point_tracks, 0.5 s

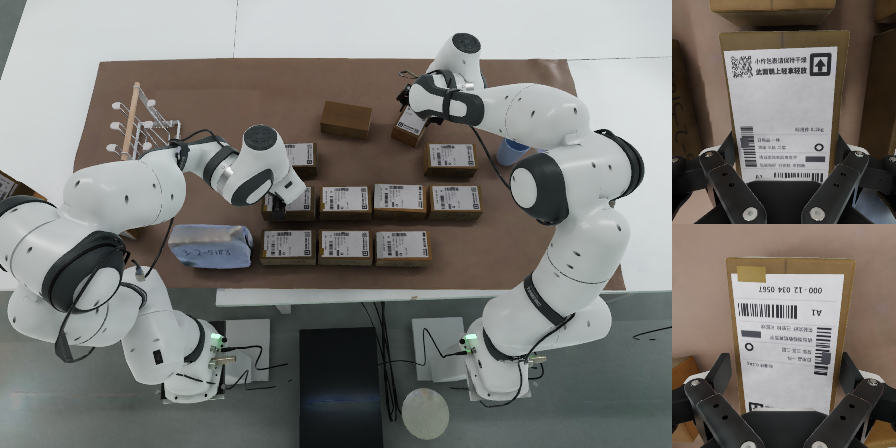R 240 -327 1296, -18 26 95, 86 51 3, 88. L -149 -62 1202, 1 35 94, -2 94 -35, 85. Camera 1135, -1 -37 -93
0: (429.4, 96.3, 1.183)
1: (398.9, 108.5, 1.295)
2: (429.1, 126.6, 1.298)
10: (277.7, 183.6, 1.090)
11: (282.5, 219.4, 1.184)
12: (284.9, 185.6, 1.221)

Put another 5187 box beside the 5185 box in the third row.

0: (422.0, 94.0, 1.202)
1: (396.1, 109.6, 1.320)
2: (426.9, 125.6, 1.310)
10: (279.6, 183.5, 1.102)
11: (284.6, 211.9, 1.204)
12: (285.9, 191.0, 1.226)
